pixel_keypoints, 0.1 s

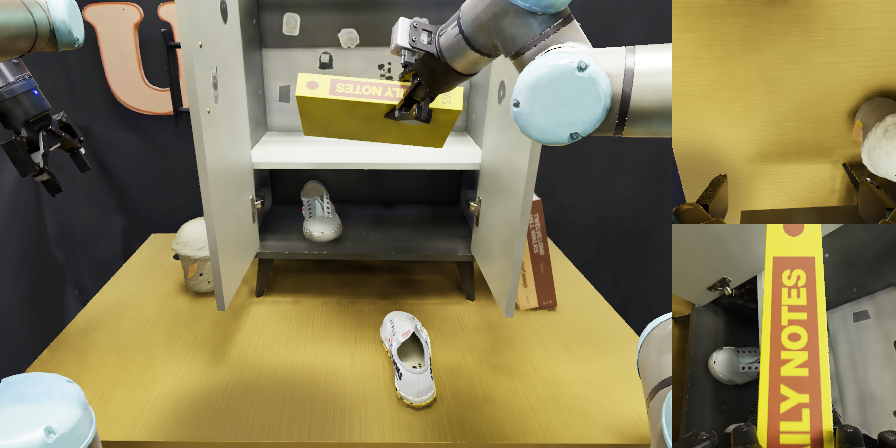R 97 -197 765, -39 18 91, 10 -97 23, 40. L -449 -73 809, 36 82 44, 6 -49 87, 87. Camera 591, -2 -92 -40

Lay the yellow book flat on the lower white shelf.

R603271506561330513562312501 L195341500257418503221458497
